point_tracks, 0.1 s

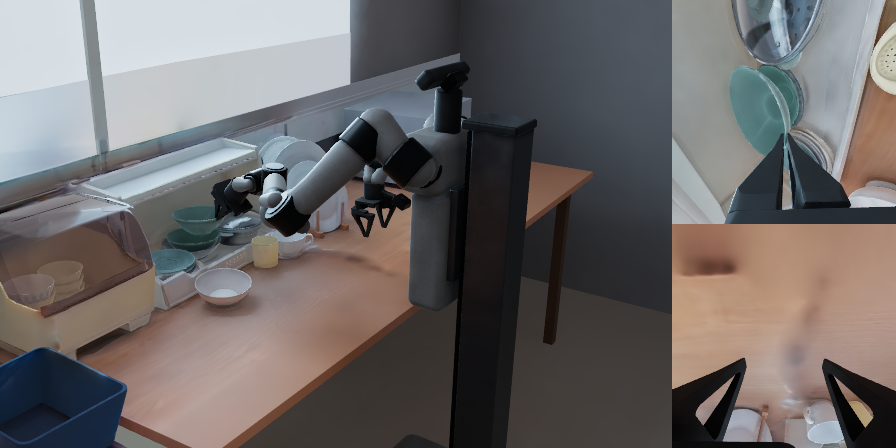R 109 12 2190, 3 95 31, -59 27 -76, 89. L -315 -21 2126, -52 58 62, 62 76 -19, 4. Base. Camera 858, 0 -94 -34
0: (374.3, 186.8, 2.153)
1: (385.7, 223.0, 2.232)
2: (364.1, 234.0, 2.149)
10: (238.9, 188.9, 2.051)
11: (221.8, 219.5, 2.124)
12: (216.6, 212.8, 2.128)
base: (0.000, 0.000, 0.000)

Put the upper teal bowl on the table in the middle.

10: (240.7, 186.8, 2.045)
11: (223.0, 216.9, 2.118)
12: (218.6, 211.3, 2.122)
